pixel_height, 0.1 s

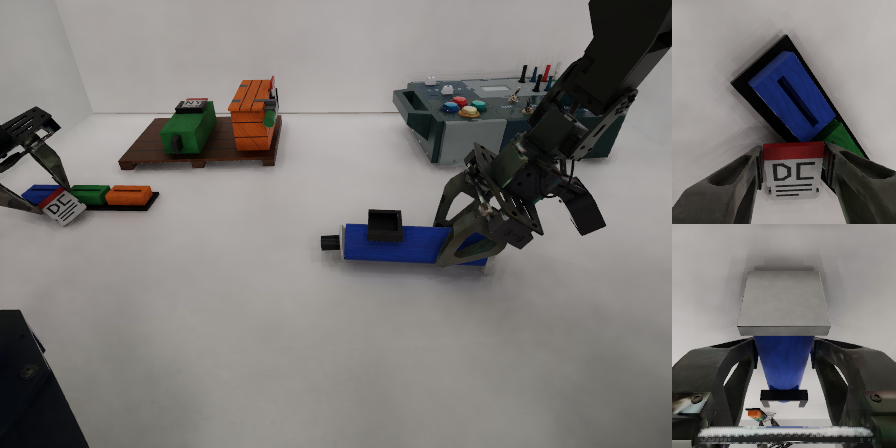R 123 299 361, -49 87 4, -9 0 -100, 43. L -407 296 471, 16 94 31, 58 -34 74, 39. Camera 324, -1 60 80, 100 1 0

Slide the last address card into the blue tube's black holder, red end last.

R442245025500500500489 L040180053500500500490
